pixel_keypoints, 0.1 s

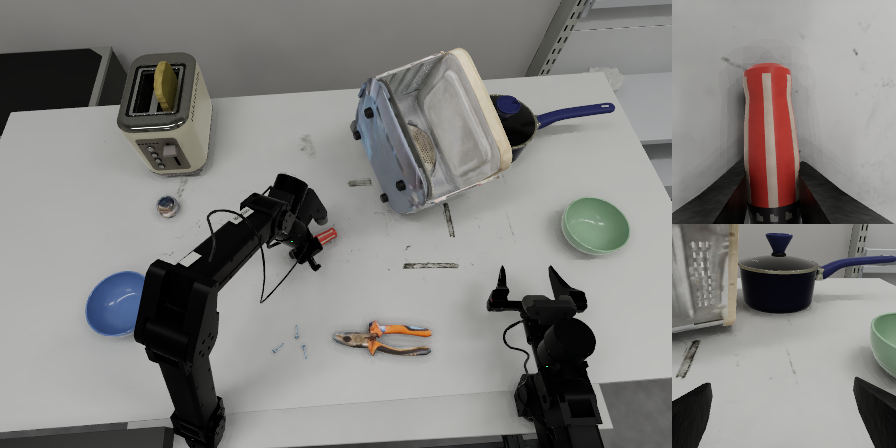R 376 94 825, 6 -79 61, 100 1 -8, 88. L -53 45 933, 37 27 89, 47 77 -43, 28. Camera 857, -2 -47 -88

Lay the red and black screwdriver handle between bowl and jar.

L445498456475529465470513457
